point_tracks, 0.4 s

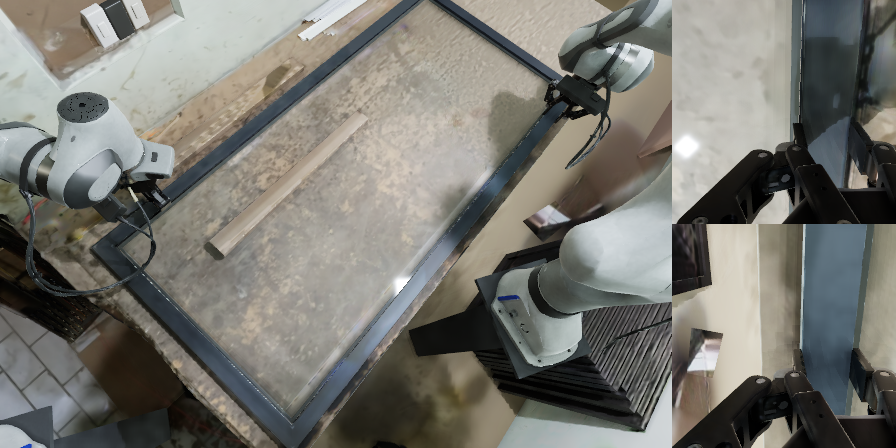R 644 -324 1109, -11 36 93, -75 -65 16, 36. L -423 -55 883, -12 36 92, -75 -65 16, 36. Camera 868, 10 -36 -93
0: (581.5, 86.8, 0.998)
1: (560.5, 120.7, 1.105)
2: (544.7, 109.4, 1.114)
10: (138.3, 176.5, 0.772)
11: (149.4, 193.4, 0.887)
12: (165.2, 208.5, 0.878)

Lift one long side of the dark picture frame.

0: (584.5, 85.2, 0.991)
1: (557.0, 115.2, 1.102)
2: (551.3, 110.9, 1.105)
10: (135.1, 170.4, 0.751)
11: (151.3, 192.2, 0.864)
12: (157.4, 198.0, 0.861)
